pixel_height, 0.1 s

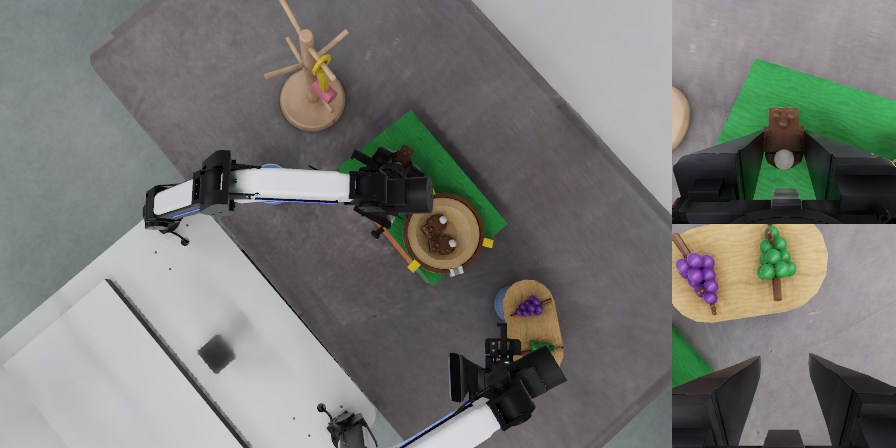R 307 1104 -132, 22 97 11, 0 12 -99, 43. L 129 1135 258, 30 78 54, 86 3 -52, 34. Camera 1286, 0 99 11, 100 0 0

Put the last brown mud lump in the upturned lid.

R502363182500500500499 L410166177501511498489
